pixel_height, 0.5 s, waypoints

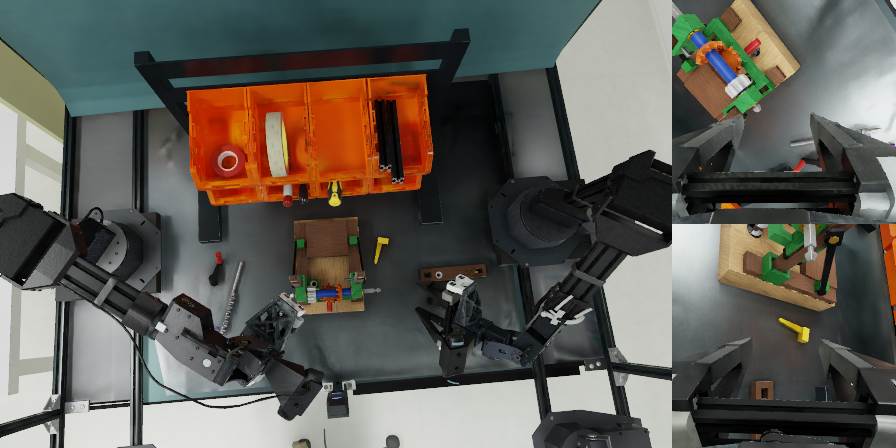R 167 910 56, -72 54 44, 0 -63 78, 54. L -97 818 -3, 25 95 19, -57 30 -76, 55. Camera 1043, 0 98 22, 100 0 0

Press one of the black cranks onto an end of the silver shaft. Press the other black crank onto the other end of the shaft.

R445302097437541477501 L235314139529570528501
